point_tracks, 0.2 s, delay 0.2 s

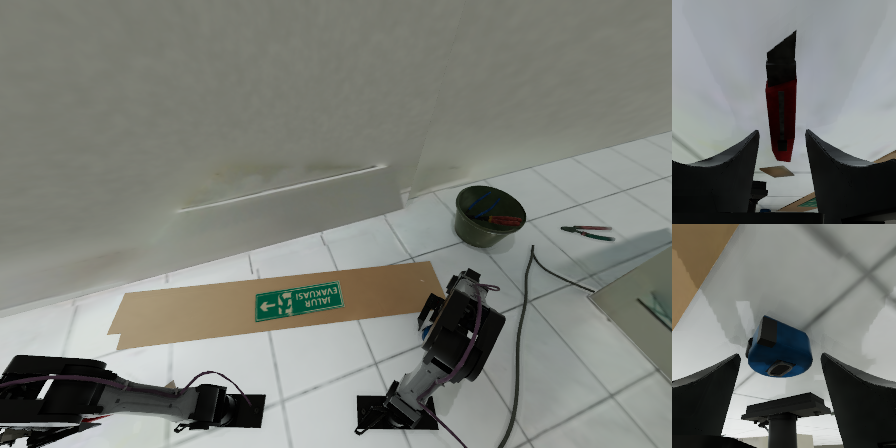R 310 351 847, -3 67 74, 80 46 -38, 87. L -643 508 715, 3 65 76, -33 -71 62, 50. Camera 895, 1 -65 -76
0: (446.9, 319.8, 0.757)
1: (418.5, 324.8, 0.867)
2: (450.4, 345.7, 0.826)
10: (58.7, 408.7, 0.623)
11: (98.2, 399.6, 0.736)
12: (92.2, 429.8, 0.693)

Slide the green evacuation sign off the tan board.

0: (439.9, 306.5, 0.716)
1: (410.8, 313.9, 0.824)
2: (445.1, 332.7, 0.789)
10: (49.5, 394.5, 0.590)
11: (93.0, 386.6, 0.704)
12: (83.4, 418.3, 0.660)
